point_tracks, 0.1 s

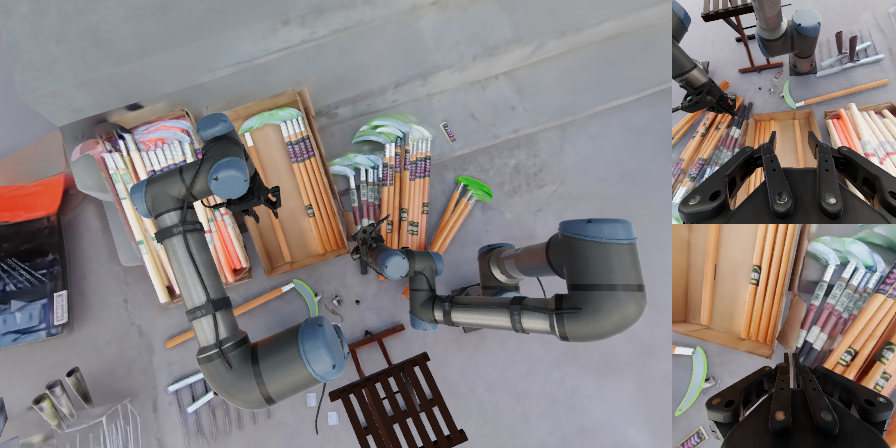R 92 70 1120, -21 -14 97, 85 -52 11, 8. L -200 -21 886, 19 60 78, -97 24 5, 51. Camera 1295, -1 -20 -98
0: (372.0, 250.6, 1.004)
1: (358.1, 245.2, 1.118)
2: (364.4, 241.2, 1.121)
10: (249.7, 187.7, 0.793)
11: (254.9, 219.6, 0.888)
12: (278.4, 213.6, 0.884)

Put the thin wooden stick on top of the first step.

0: (383.1, 229.8, 0.988)
1: (368.4, 224.5, 1.102)
2: (373.1, 221.7, 1.104)
10: (249.8, 187.7, 0.793)
11: (255.0, 219.6, 0.888)
12: (278.3, 213.7, 0.884)
